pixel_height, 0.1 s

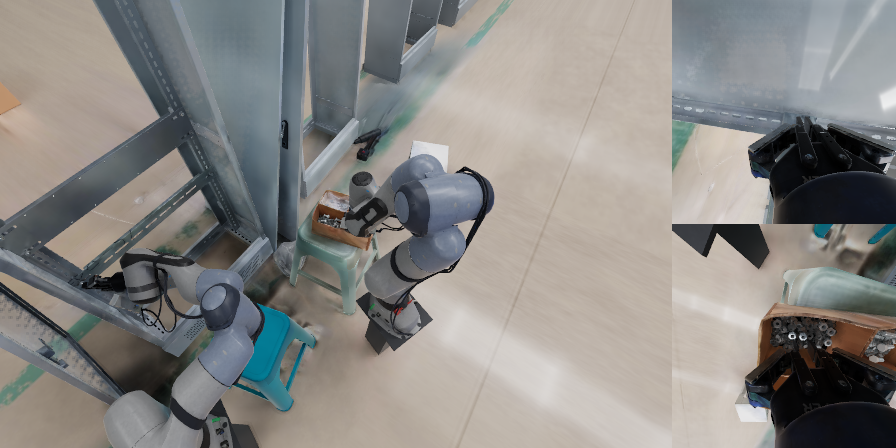R 99 1141 721, 4 100 7, -98 2 22, 24. L -898 1085 436, -99 10 -7, -9 -99 -13, 11. Camera 1208, 0 84 54, 100 0 0

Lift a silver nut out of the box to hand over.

R359227061501500501499 L087287122500499498490
